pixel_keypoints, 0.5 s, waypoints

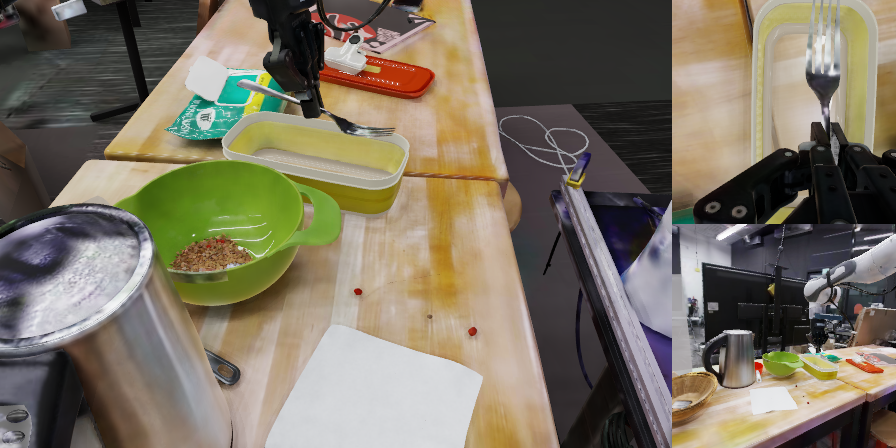R -29 -145 658, 23 81 54, -31 59 -75, 7. Camera 439, 0 -76 -65

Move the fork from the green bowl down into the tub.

R449252564478379556473391566
